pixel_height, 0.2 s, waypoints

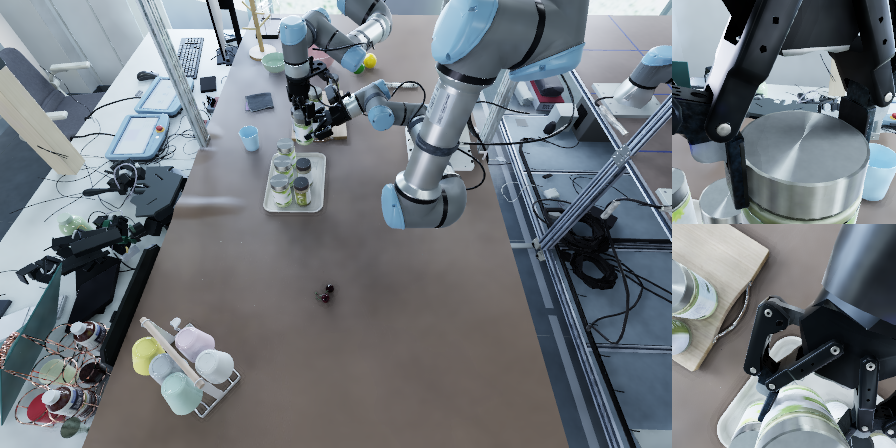R -127 781 999, 0 100 0, 57 -1 -82, 66. L -124 838 999, -89 42 -17, -18 0 98, 66. Camera 1018, -1 82 57, 100 1 0

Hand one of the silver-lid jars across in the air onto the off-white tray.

R303119235501500500514 L305131180500500500460
